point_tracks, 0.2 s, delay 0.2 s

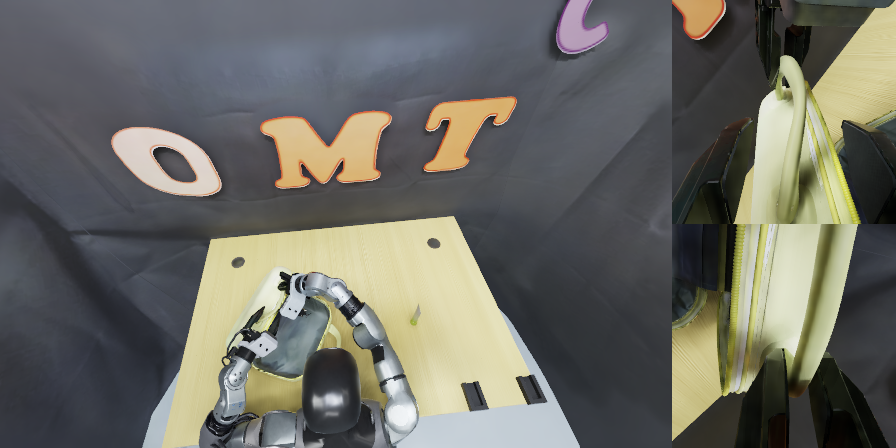R -163 191 859, -66 23 71, -71 -50 -49, 10. L -186 259 800, 37 -63 69, 64 71 30, 51. Camera 1094, -3 -64 -77
0: (305.2, 284.2, 0.773)
1: (285.9, 289.3, 0.866)
2: (278.0, 285.4, 0.851)
10: (244.8, 356.3, 0.717)
11: (278.7, 323.6, 0.810)
12: (260.9, 308.2, 0.789)

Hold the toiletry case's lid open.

0: (305.2, 284.3, 0.773)
1: (285.1, 289.0, 0.864)
2: (278.8, 285.9, 0.853)
10: (247.2, 351.1, 0.730)
11: (278.6, 317.7, 0.820)
12: (265.4, 306.3, 0.804)
